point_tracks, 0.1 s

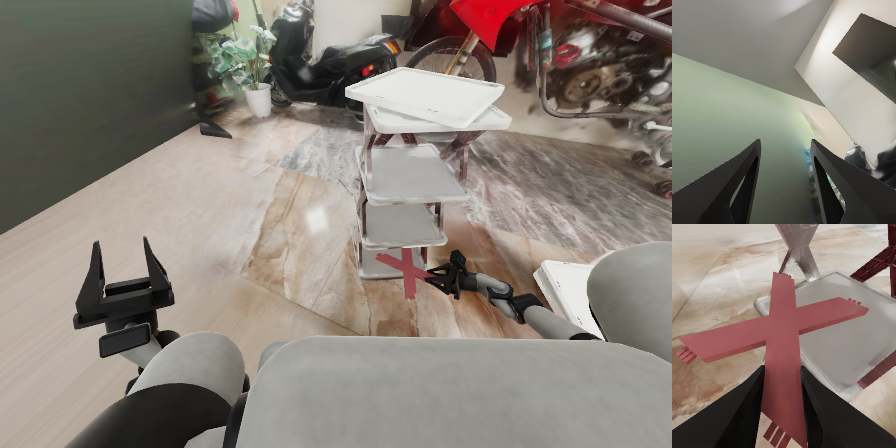R 306 171 739, -80 -1 60, 48 -60 64, 32. L -298 32 314, 5 -98 -19, 77 -9 64, 46. Base. Camera 733, -1 -70 -71
0: (472.0, 281.9, 0.667)
1: (427.7, 282.2, 0.722)
2: (431.0, 270.3, 0.755)
10: (133.1, 324.2, 0.337)
11: (152.7, 243.7, 0.335)
12: (88.1, 250.8, 0.294)
base: (0.000, 0.000, 0.000)

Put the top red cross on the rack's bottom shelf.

0: (463.6, 283.5, 0.674)
1: (422.4, 276.9, 0.748)
2: (424.5, 272.7, 0.759)
10: (133.1, 324.2, 0.337)
11: (152.9, 243.7, 0.335)
12: (87.8, 250.8, 0.293)
